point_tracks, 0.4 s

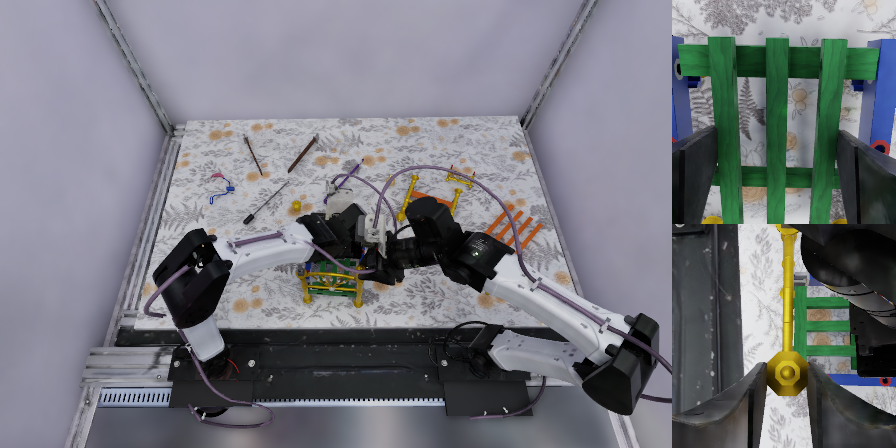R 55 92 799, -85 19 48, 9 -86 50, 25. L 3 52 980, 7 -14 99, 100 7 -6, 72. Camera 949, -2 -51 -86
0: (419.0, 260.4, 0.741)
1: (362.2, 279.5, 0.788)
2: (363.3, 259.2, 0.810)
10: (333.2, 255.4, 0.861)
11: (355.4, 246.2, 0.977)
12: (318.8, 243.6, 0.983)

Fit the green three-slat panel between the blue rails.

0: (419.0, 260.5, 0.741)
1: (362.5, 273.8, 0.794)
2: (363.0, 264.8, 0.804)
10: (331.7, 257.9, 0.858)
11: (346.0, 248.3, 0.975)
12: (325.7, 247.0, 0.978)
